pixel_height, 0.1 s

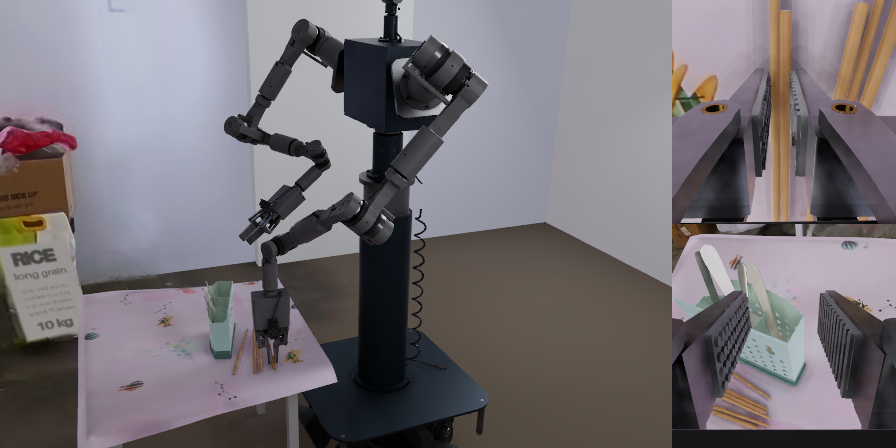R -257 697 1799, -68 55 -49, -53 9 84, 36. L -172 949 1557, -2 100 9, -97 1 -24, 9. Base. Head 0 60. Camera 967, 0 34 94, 100 0 0

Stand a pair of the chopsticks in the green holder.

R248237270500500500502 L273353026500500499491 B500500500 E500500
